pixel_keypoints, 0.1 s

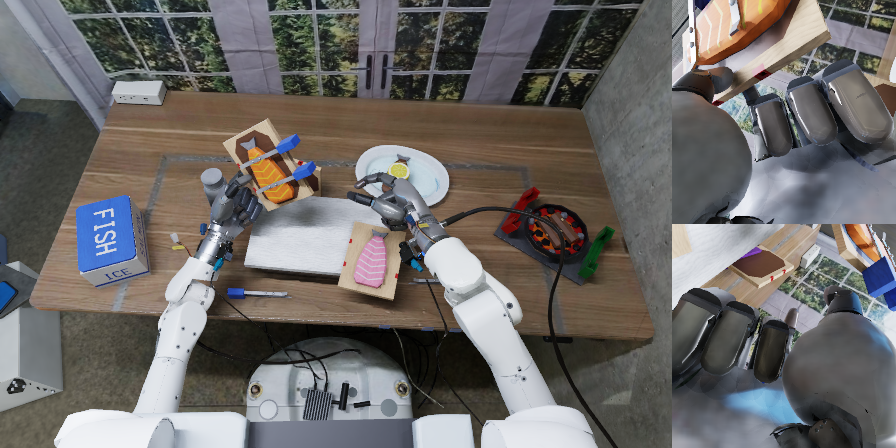R 39 -64 867, -92 -8 38, -38 44 -82, 33, tips -57 -138 237, -56 -181 236, -25 -143 134, -4 -144 128, 9 -151 122. L -178 -104 903, 71 -47 -52, 30 -46 84, 8, tips -75 150 218, -74 165 219, -40 140 131, -21 144 128, -4 149 121. Camera 986, 1 -50 -86

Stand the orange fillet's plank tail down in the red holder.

R568460496515443497504460491i500501500 L382468500417423496413428504t500500500i500500500r500500500l500500500
